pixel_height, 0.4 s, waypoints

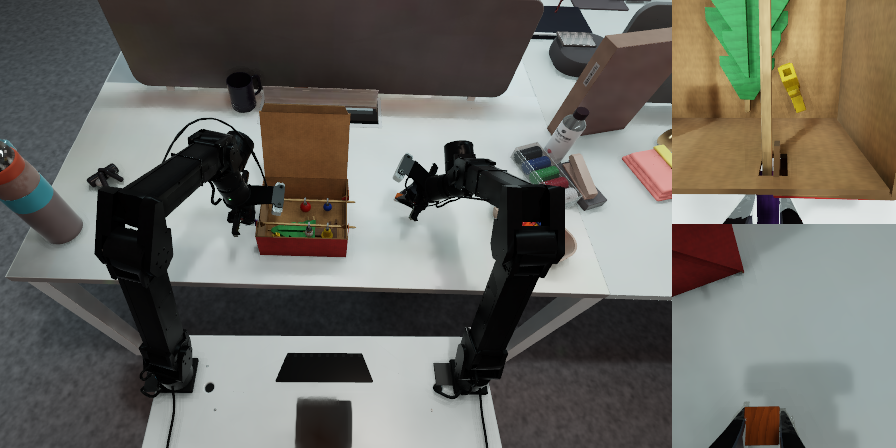R 183 808 602, -63 71 30, 43 -1 90, 15. L -179 793 517, 17 99 0, -2 1 -100, 11. Camera 871, 2 84 54, 100 -3 0

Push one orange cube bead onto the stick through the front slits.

R376221071499458501485 L251220078500500500489
